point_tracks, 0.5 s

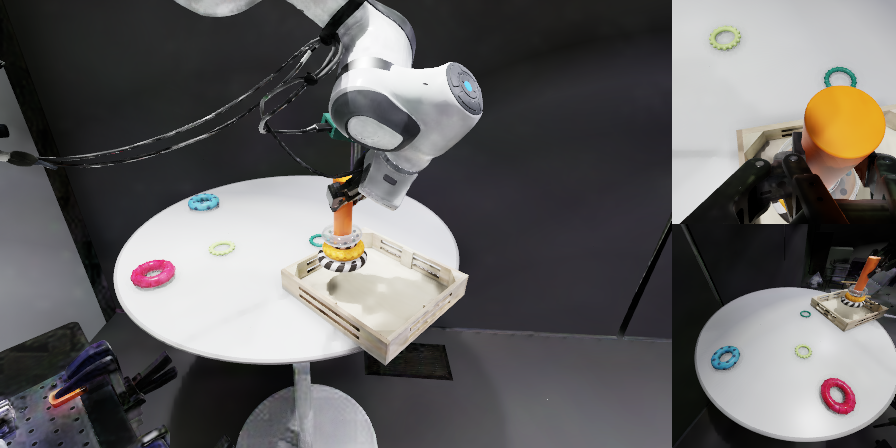R 14 -41 719, -41 34 85, 83 -24 50, 39. Camera 529, 1 -88 -48
0: (373.2, 175.3, 0.618)
1: (330.3, 206.3, 0.704)
2: (355.1, 199.8, 0.734)

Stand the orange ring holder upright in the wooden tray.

0: (390.6, 209.0, 0.649)
1: (354.9, 232.7, 0.744)
2: (362.5, 229.9, 0.755)
